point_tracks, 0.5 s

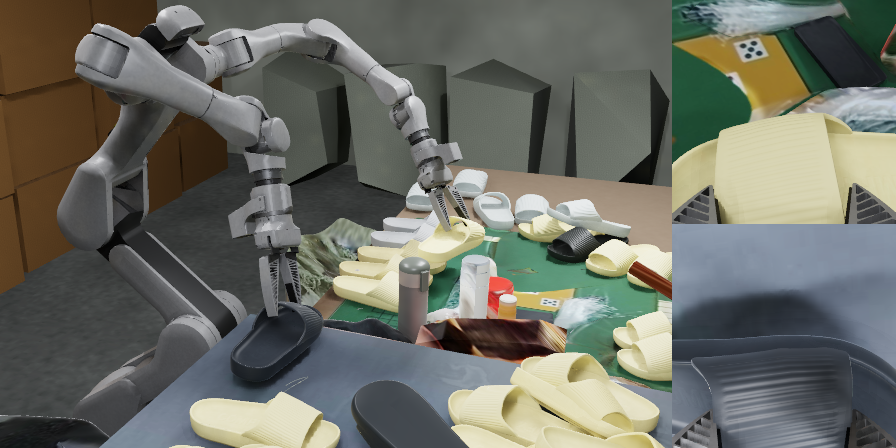R -101 162 1549, 13 99 -7, 47 0 88, 77. L 323 -1 2126, 37 91 -17, -69 15 -70, 79. Camera 879, 0 -94 -34
0: (276.4, 245.9, 1.557)
1: (270.8, 309.4, 1.506)
2: (297.0, 304.7, 1.592)
10: (439.1, 183.0, 2.147)
11: (445.8, 226.3, 2.091)
12: (467.5, 220.8, 2.161)

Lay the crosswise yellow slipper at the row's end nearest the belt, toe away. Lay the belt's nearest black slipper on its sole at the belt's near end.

0: (276.4, 255.6, 1.565)
1: (271.2, 319.1, 1.516)
2: (296.3, 314.0, 1.598)
10: (428.3, 187.8, 2.096)
11: (426.8, 232.1, 2.041)
12: (454.7, 229.0, 2.090)
